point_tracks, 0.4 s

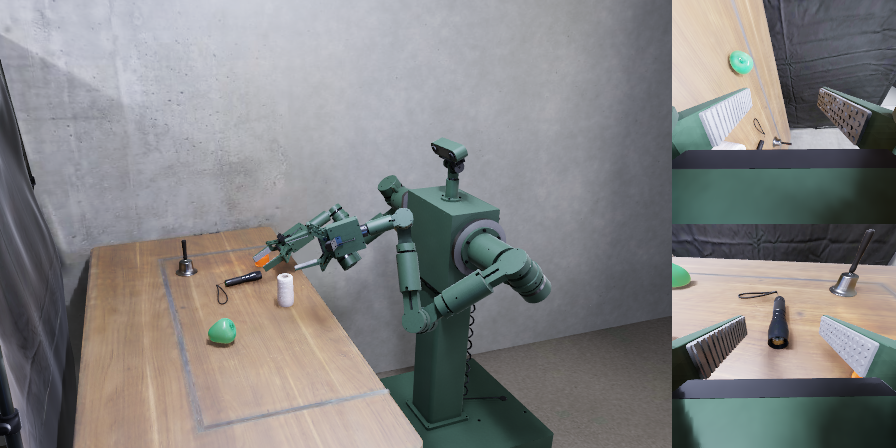R -272 143 2088, -78 57 -27, -49 -29 82, 85. L -130 89 1712, -95 31 0, -30 -92 -26, 78. Base. Camera 906, 0 -94 -34
0: (286.2, 245.0, 2.120)
1: (264.8, 270.0, 2.045)
2: (253.3, 259.6, 2.131)
10: (330.4, 241.8, 1.712)
11: (285.5, 239.3, 1.700)
12: (296.4, 270.0, 1.725)
base: (0.000, 0.000, 0.000)

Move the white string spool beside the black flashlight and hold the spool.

0: (286.3, 244.7, 2.119)
1: (264.9, 269.6, 2.045)
2: (253.4, 259.2, 2.131)
10: (330.2, 242.0, 1.713)
11: (285.2, 238.9, 1.700)
12: (296.2, 270.4, 1.725)
